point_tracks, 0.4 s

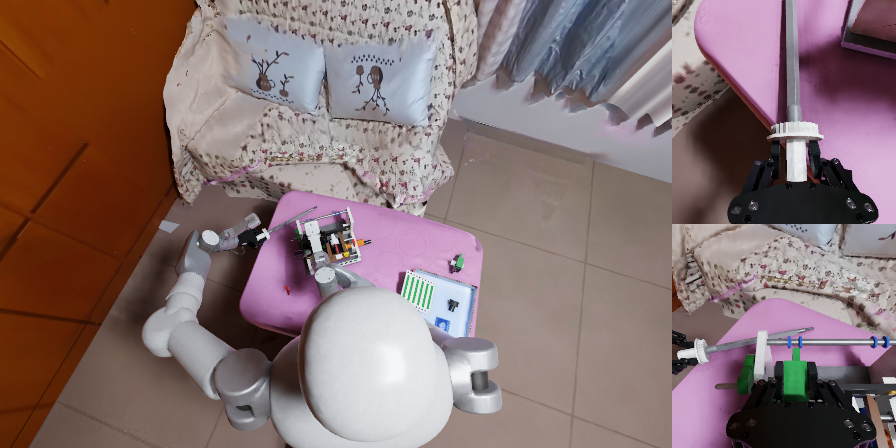R -84 28 1160, -23 -58 78, 96 -26 9, 22. L -297 49 1314, 54 -8 84, 54 80 -27, 28. Camera 1262, -2 -37 -93
0: (318.3, 254.5, 1.067)
1: (306.0, 233.6, 1.158)
2: (317.6, 230.5, 1.162)
10: (237.0, 239.9, 1.213)
11: (263.7, 241.3, 1.307)
12: (258.0, 231.5, 1.320)

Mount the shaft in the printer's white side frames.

0: (318.3, 254.5, 1.067)
1: (309.1, 232.7, 1.159)
2: (314.6, 231.2, 1.161)
10: (237.0, 239.9, 1.214)
11: (262.0, 238.4, 1.312)
12: (259.6, 234.3, 1.317)
